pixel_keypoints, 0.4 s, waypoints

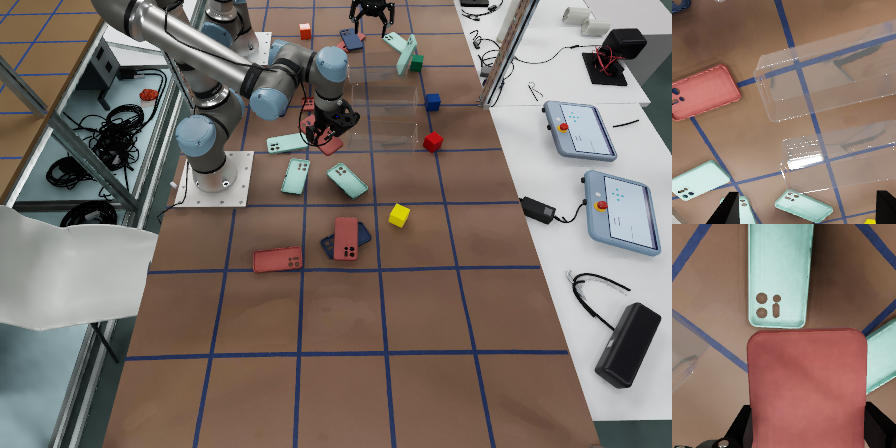R -40 -277 1127, -11 37 92, -73 61 -33, 73. L 113 -636 1190, -8 79 61, 96 23 -17, 88. Camera 1006, -1 -50 -87

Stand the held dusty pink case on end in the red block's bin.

R518280530525311522505315544 L522179488539241477504242462
